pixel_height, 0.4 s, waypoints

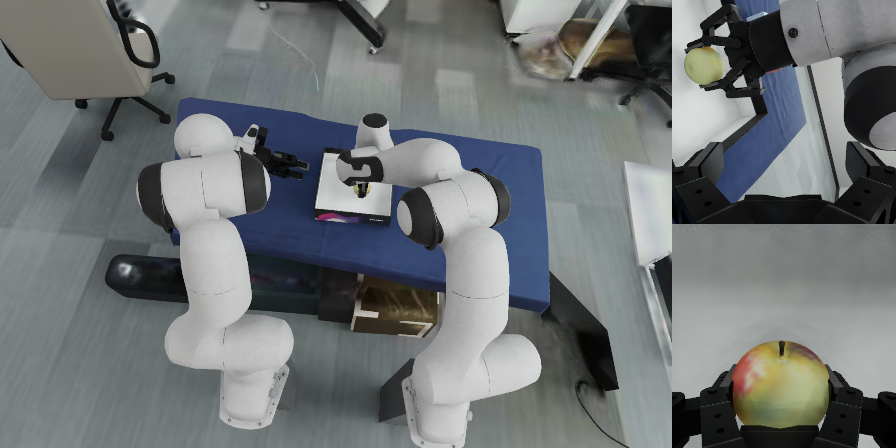R 111 1163 767, -4 100 -2, -9 -2 -100, 50. L -78 984 704, 95 30 -11, 26 -92 -29, 84. Camera 1197, 2 88 47, 100 -2 0

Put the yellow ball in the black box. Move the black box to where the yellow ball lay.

R362186035502501496460 L310156221470494471501
